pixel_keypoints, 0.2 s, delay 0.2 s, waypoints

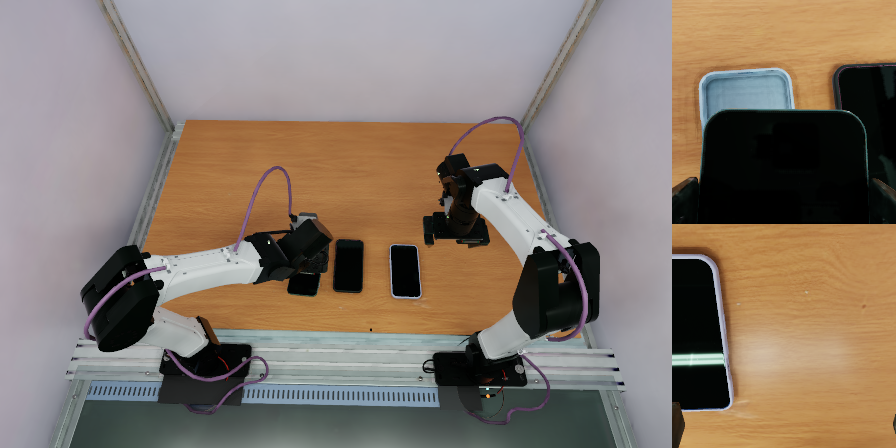R 267 46 918, 4 51 86, 100 1 -5, 92. L -65 68 938, 18 -5 98, 98 7 -17, 71. Camera 928, 0 -53 -85

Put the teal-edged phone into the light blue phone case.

R625489500587528500638529500 L461552521489536521456538516
